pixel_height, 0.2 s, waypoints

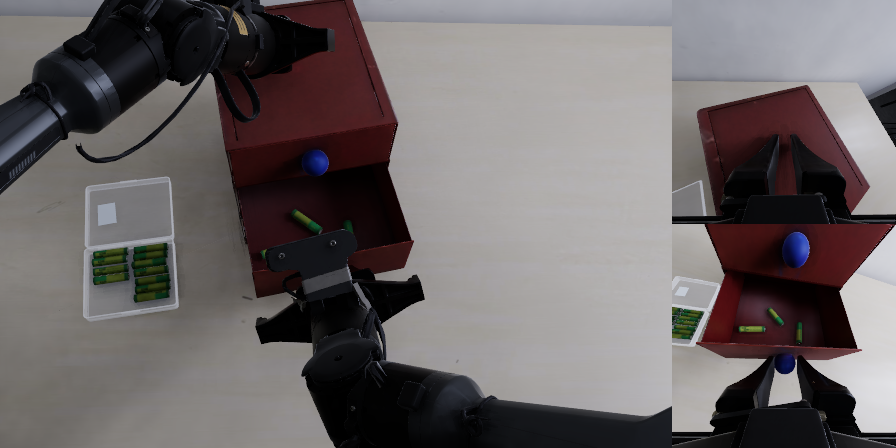R 32 601 239, -2 73 69, 96 -19 23, 28. L -32 491 468, 37 70 61, 93 -32 -20, 16. Camera 722, 5 89 46, 100 -5 0

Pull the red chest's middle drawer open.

R343308120495501498488 L282058218496500503501
